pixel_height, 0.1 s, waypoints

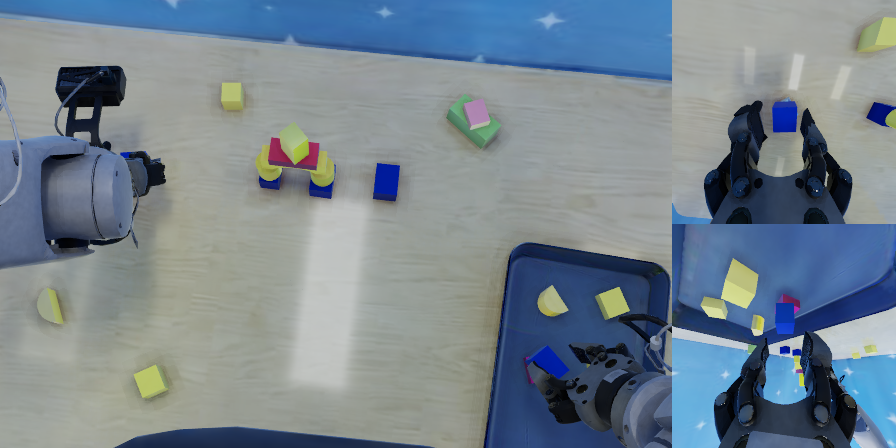R 243 944 64, -27 91 33, -77 0 -64, 45. L -242 977 300, -1 92 40, 100 -1 4, 48. Camera 1020, 0 97 23, 100 0 0

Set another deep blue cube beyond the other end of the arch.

R558366077500501500501 L135168036500500500488
